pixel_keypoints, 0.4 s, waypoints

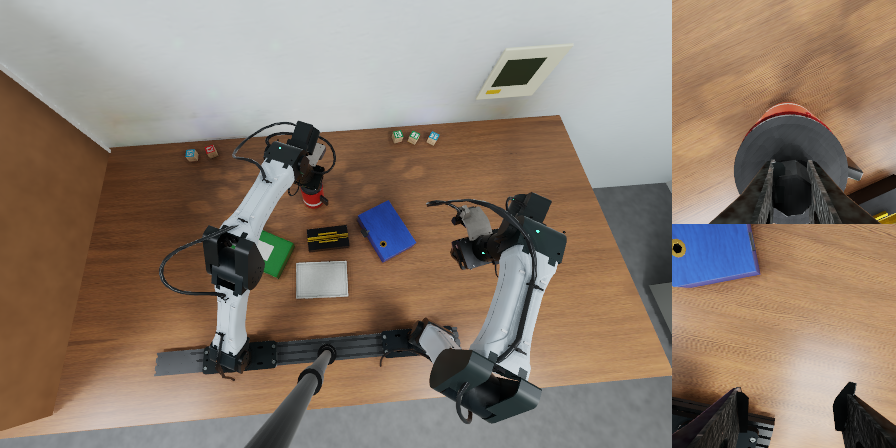R 318 65 700, -5 15 99, 96 -27 9, 57. L -77 -135 856, 12 3 99, 94 32 -13, 21. Camera 896, -1 -34 -94

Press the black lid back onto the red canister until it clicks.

R656535500614545500640533499 L465425509479439508470434507
